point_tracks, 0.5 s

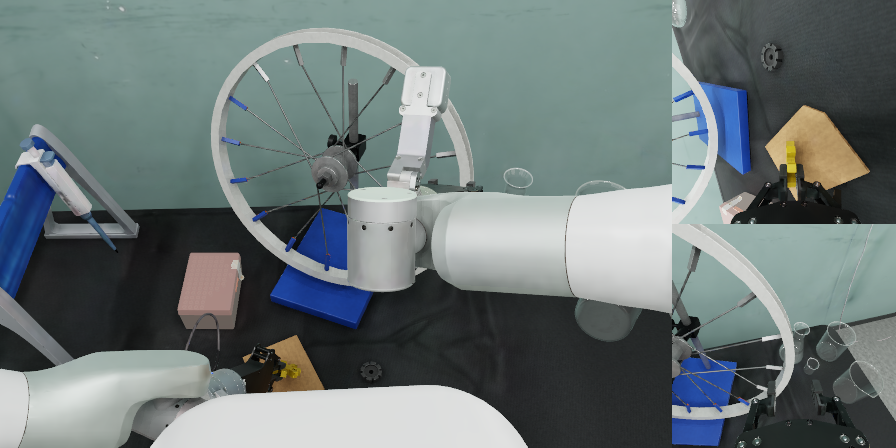R 138 -42 809, 39 -22 89, 92 9 -38, 39. L -87 211 962, 37 1 93, -24 97 8, 9. Camera 890, -3 -67 -74
0: (423.0, 209.4, 0.702)
1: (426.4, 187.6, 0.820)
2: (474.6, 191.0, 0.797)
10: (233.2, 388.8, 0.850)
11: (273.3, 380.2, 0.963)
12: (278.0, 361.2, 0.960)

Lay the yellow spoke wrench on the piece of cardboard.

0: (422.9, 209.3, 0.702)
1: (426.1, 187.5, 0.820)
2: (475.0, 191.0, 0.797)
10: (234.4, 389.0, 0.851)
11: (275.5, 377.6, 0.963)
12: (278.7, 364.4, 0.962)
